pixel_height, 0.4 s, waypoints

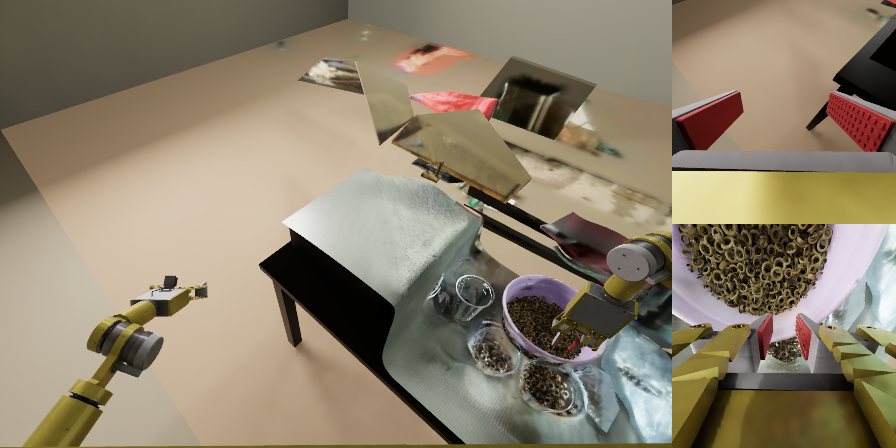R 571 790 324, -1 100 -9, 79 -5 -62, 26. L -425 801 501, -1 68 73, 100 2 1, 83. Base. Camera 927, 0 73 68, 100 0 0

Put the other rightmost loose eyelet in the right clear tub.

R563340086499539486502 L189285127500500500500 B500500500
